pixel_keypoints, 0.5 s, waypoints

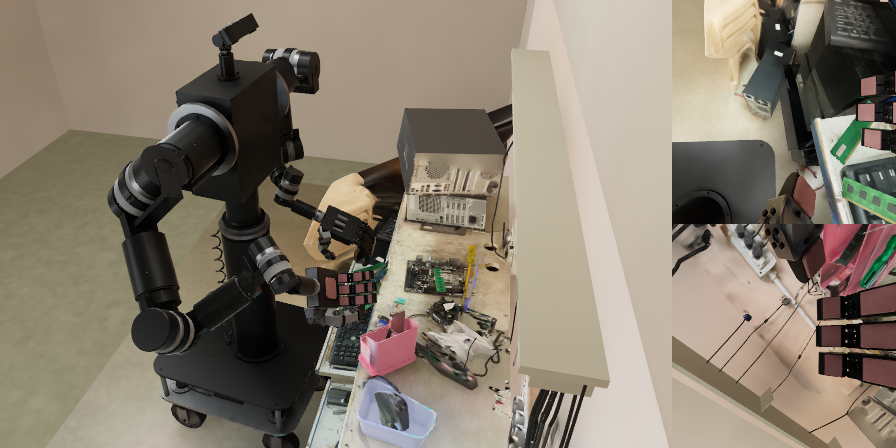R 89 219 1628, 58 78 23, 53 -58 62, 43, tips -24 93 159, -32 134 162, -35 156 139, -33 175 112. L 20 117 2239, 11 99 -10, -78 2 -62, 96, tips -28 -94 162, 18 -195 197, 8 -220 173, 8 -239 143. Camera 1323, 0 -83 -56

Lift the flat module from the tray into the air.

R507569500527627502536608498t500500500m500501500r500501501 L509505521497540504520552495t501499499i501500500m500500500r500500500
